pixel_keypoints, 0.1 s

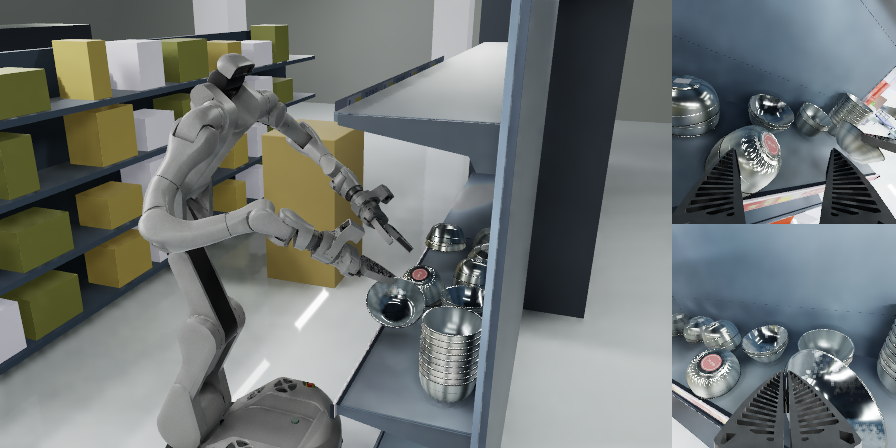R 152 150 1675, 85 43 31, 10 44 -89, 3. L 204 67 1939, 52 65 -55, -57 -22 -80, 119. Base. Camera 898, 0 -94 -34

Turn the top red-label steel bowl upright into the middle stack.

R514572488550599483552603486 L537503500548540503574537505 B500500500
